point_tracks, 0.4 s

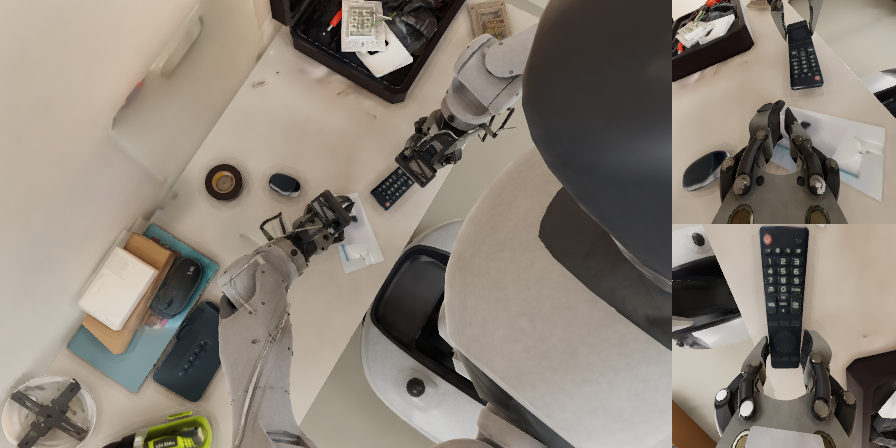R 165 -124 952, -27 41 87, -69 -72 12, 44. L 21 -36 946, 65 -59 48, 64 76 7, 0. Camera 954, 0 -17 -99
0: (452.7, 122.1, 0.847)
1: (434.6, 170.7, 0.948)
2: (410.9, 147.2, 0.956)
10: (303.7, 243.4, 0.889)
11: (350.4, 208.8, 0.947)
12: (343.6, 200.7, 0.945)

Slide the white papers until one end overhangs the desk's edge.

0: (452.7, 122.1, 0.847)
1: (426.4, 162.6, 0.951)
2: (419.0, 155.2, 0.953)
10: (304.0, 243.7, 0.897)
11: (350.2, 209.4, 0.955)
12: (343.5, 201.4, 0.954)
